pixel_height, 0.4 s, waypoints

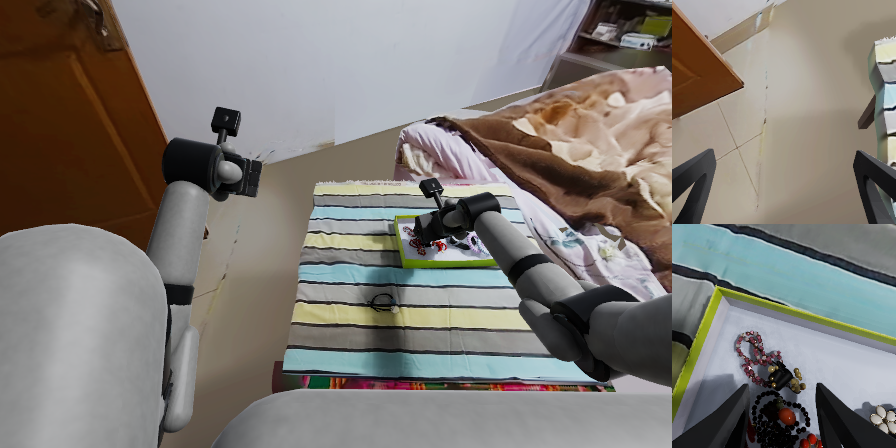R 231 623 576, -21 81 54, 94 1 34, 41. L -212 416 531, -12 65 75, 98 21 -3, 89. Base. Camera 659, 1 72 69, 100 -1 0

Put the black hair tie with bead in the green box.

R424228038501500500502 L229175243500500500500
